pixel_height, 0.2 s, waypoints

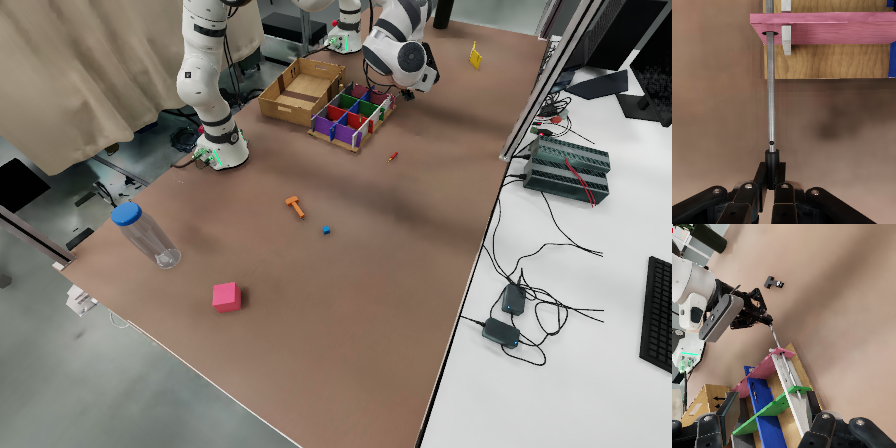R 224 602 1051, 13 64 75, 40 66 -63, 60. L 305 795 1372, 1 100 0, -84 0 54, 11. Camera 858, -2 81 59, 100 2 0

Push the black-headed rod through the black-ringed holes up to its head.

R402085256499500499499 L400091063500498501489
